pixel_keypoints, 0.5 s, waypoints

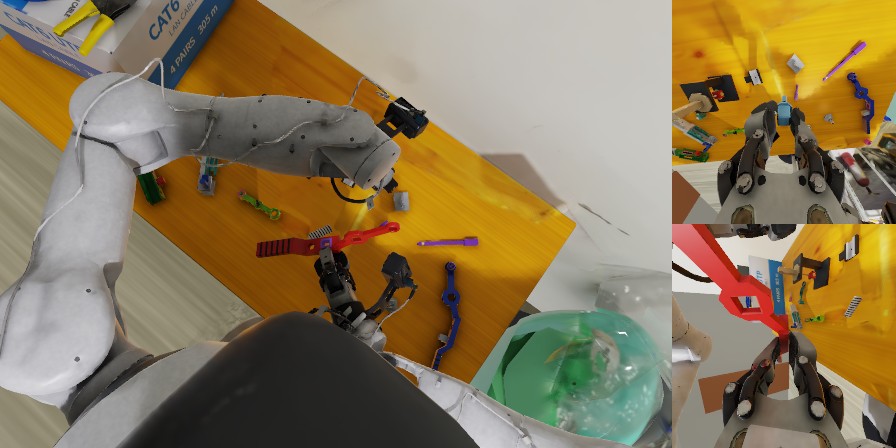R -16 53 810, -30 -78 54, 30 46 83, 12. L 82 -90 868, 22 6 97, 72 67 -20, 16. Camera 1039, 0 -25 -97

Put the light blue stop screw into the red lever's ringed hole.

R557626496510542464516540453 L534412500547434502539423498
